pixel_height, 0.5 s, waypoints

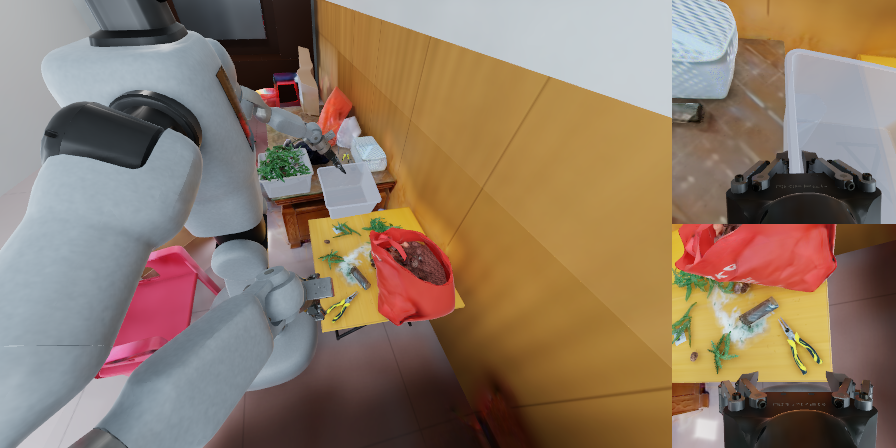R -37 656 298, 25 89 38, 14 35 -93, 79. L 51 765 1119, 59 81 3, 21 -12 -97, 16. Camera 880, 0 74 68, 100 0 0

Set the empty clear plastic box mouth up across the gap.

R324297224500500500501 L345171116500500500519
